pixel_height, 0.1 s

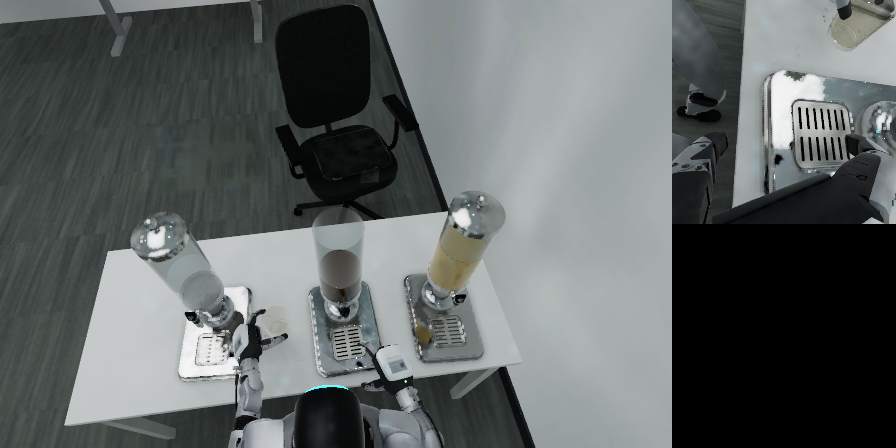R 47 1127 281, -61 77 20, -10 -32 94, 96, tips 12 79 173, 12 196 176, -1 112 105, -22 117 102, -41 127 102. L -234 1170 417, 71 35 61, -65 2 76, 96, tips 13 82 167, 16 200 176, 17 112 102, 38 117 97, 57 126 94. Camera 1242, -2 83 56, 100 3 0

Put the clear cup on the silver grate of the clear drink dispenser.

R364365115 L275325068500500500462t500507500i502491502
